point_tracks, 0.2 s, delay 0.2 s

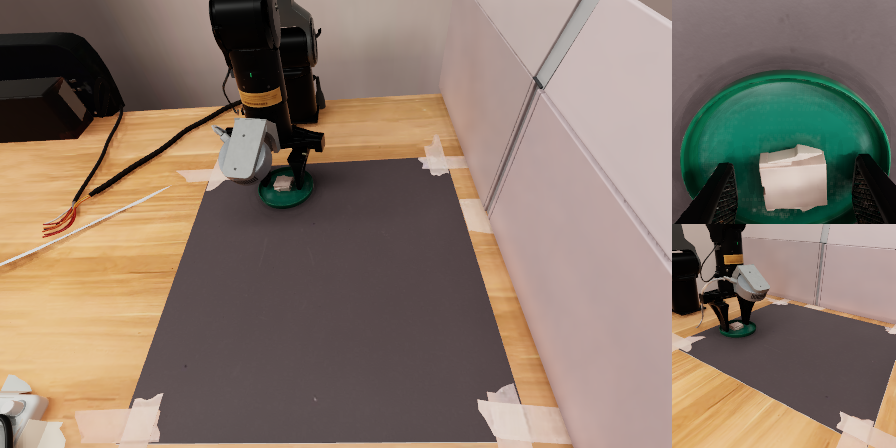R -84 -70 516, 7 68 73, -98 -11 19, 49. Camera 370, -8 -62 -78
0: (264.9, 106.7, 0.428)
1: (303.6, 180.8, 0.509)
2: (261.4, 177.2, 0.522)

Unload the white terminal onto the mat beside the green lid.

0: (266.6, 108.9, 0.433)
1: (302.9, 181.6, 0.515)
2: (263.8, 178.3, 0.527)
